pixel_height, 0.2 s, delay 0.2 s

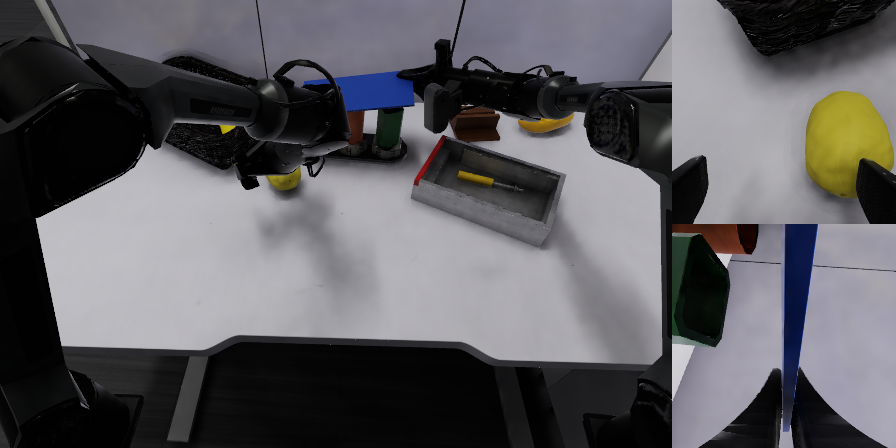R 124 393 669, -80 16 58, -15 -99 7, 4. L -120 451 489, -45 77 45, 79 12 60, 82. Camera 536, -1 77 63, 100 1 0

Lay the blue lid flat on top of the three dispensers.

R405075146500500503496 L267168085500500500501
